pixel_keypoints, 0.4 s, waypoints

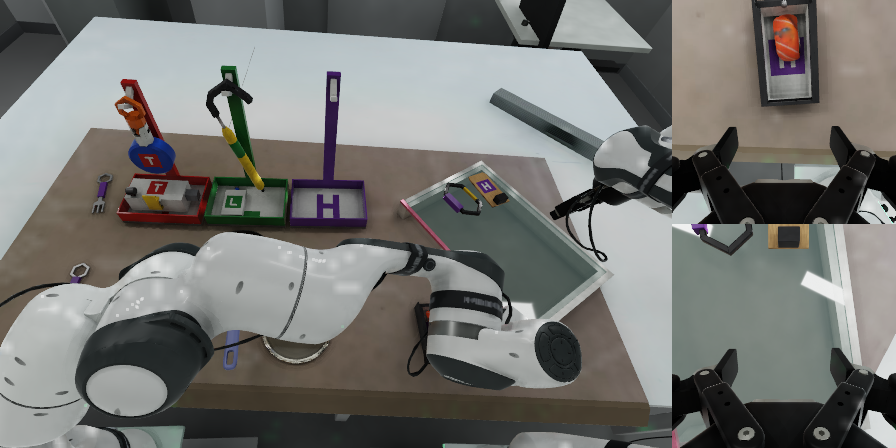R 548 -31 835, -15 35 92, 92 -30 27, 80. L 244 282 738, -7 38 92, 100 5 6, 88. Camera 851, 5 -57 -82

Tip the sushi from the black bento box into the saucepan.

R772448501711491500744471502 L644681505641681508595684505
